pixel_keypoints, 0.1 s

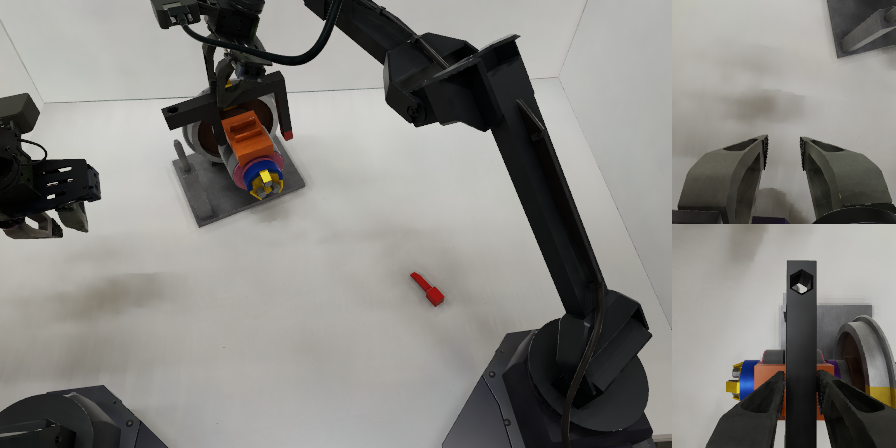R -166 -188 692, -40 68 62, -43 -73 53, 20. L -338 5 610, 0 39 92, 97 -22 9, 27. Camera 715, -1 -56 -83

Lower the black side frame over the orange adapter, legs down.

R405182483385307494380295479 L172447501251508499210518499
